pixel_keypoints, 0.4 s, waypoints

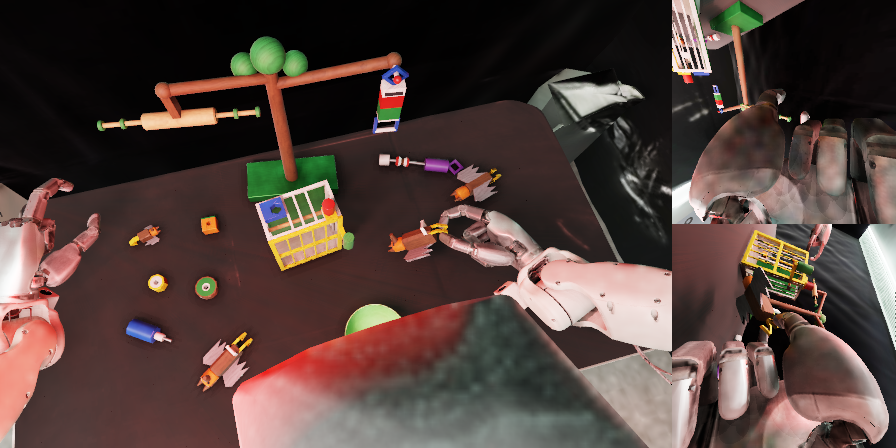R 190 12 740, -98 -2 20, -17 62 -76, 18, tips -41 -84 195, -38 -108 195, -23 -78 100, -3 -80 92, 15 -86 82. L -395 -28 639, 32 -59 74, -49 -77 -40, 46, tips -47 75 197, -46 131 198, -19 78 98, 0 79 93, 19 85 82. Camera 806, 0 -36 -93

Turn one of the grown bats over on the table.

R682501460609503482610518510i500500500 L176548500231450501261496498i500500500
